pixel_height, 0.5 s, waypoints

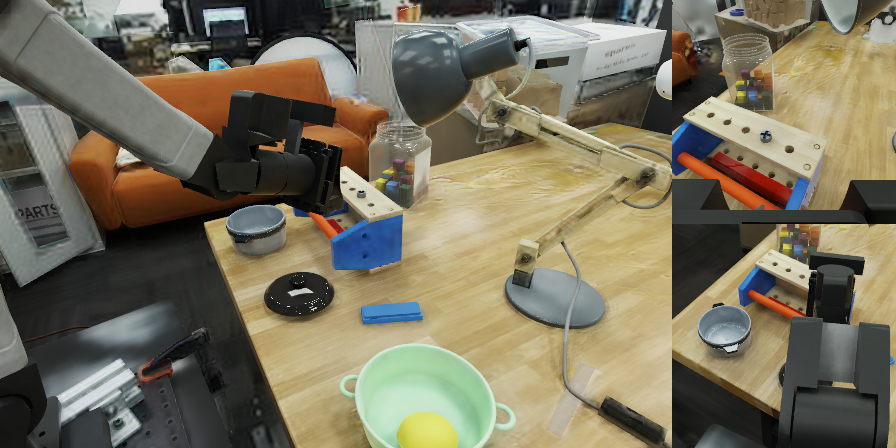R -23 283 582, 56 37 74, 79 4 -62, 32. Camera 449, -2 48 87, 100 5 0

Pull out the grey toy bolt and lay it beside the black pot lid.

R346195149514492485501
